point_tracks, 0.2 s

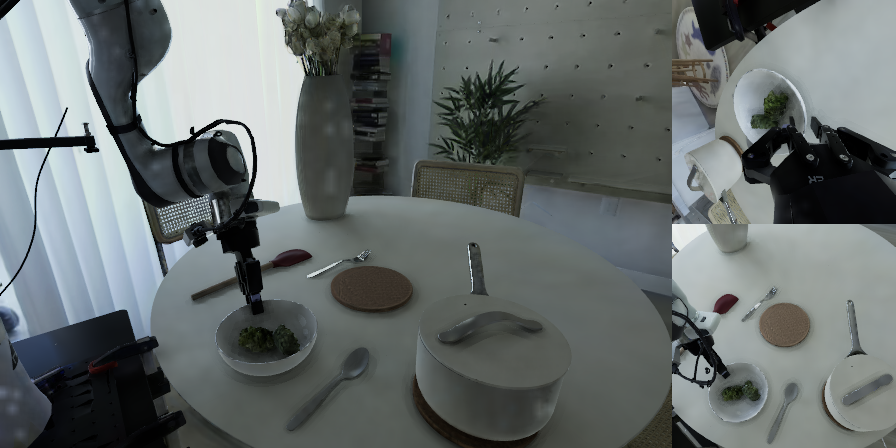R -159 162 754, 22 97 -5, -39 14 91, 34. Camera 487, -1 -92 -39
0: (241.3, 247.3, 0.760)
1: (256.9, 308.6, 0.729)
2: (251.4, 307.0, 0.779)

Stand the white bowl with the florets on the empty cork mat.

0: (241.2, 247.3, 0.760)
1: (255.1, 308.1, 0.745)
2: (253.1, 307.5, 0.763)
